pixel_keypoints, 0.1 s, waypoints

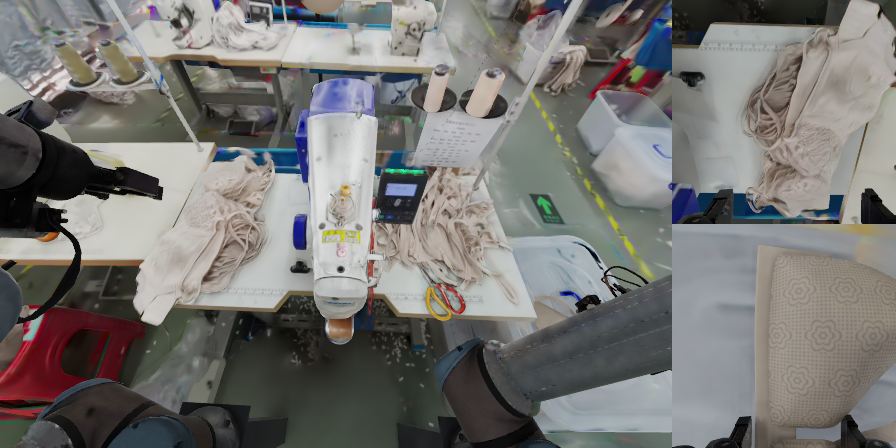R 741 315 786, 2 59 81, -13 -80 58, 66. L -350 -53 456, 2 12 99, -100 -3 2, 88. Camera 745, -2 -58 -81

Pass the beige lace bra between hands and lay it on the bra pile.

R778639502754677505737638498
